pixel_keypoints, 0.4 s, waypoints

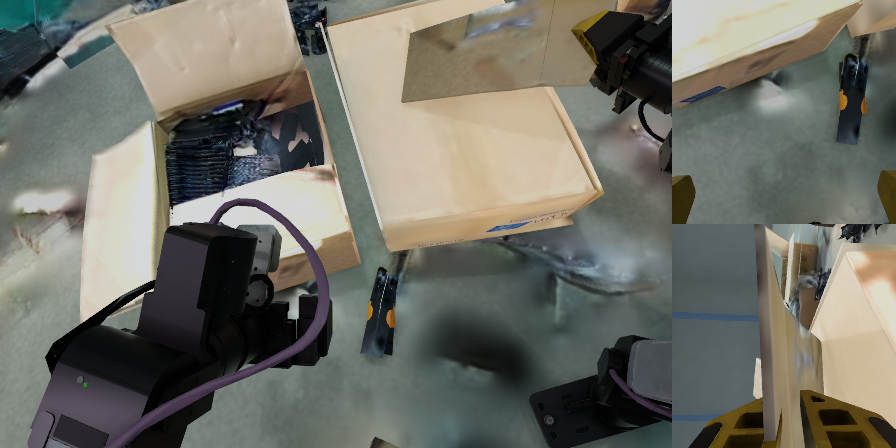R 293 -226 578, -55 -65 52, 35 38 86, 7. L -73 97 536, 20 -2 98, 98 0 -20, 94. Camera 720, -19 -40 -90

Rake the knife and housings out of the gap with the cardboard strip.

R828329569743241552739259541 L441687560523648547429638547
